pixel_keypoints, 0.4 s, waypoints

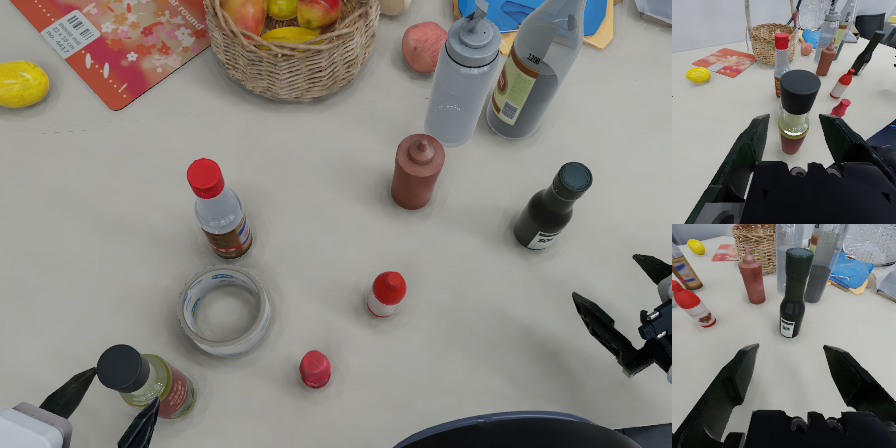R 259 56 610, -45 -56 69, 87 -46 19, 69. L -170 132 508, 35 -63 70, 93 34 -17, 53. Camera 668, 0 -38 -93

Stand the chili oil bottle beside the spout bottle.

R870725500732623499811553501 L204891535341743532267695529
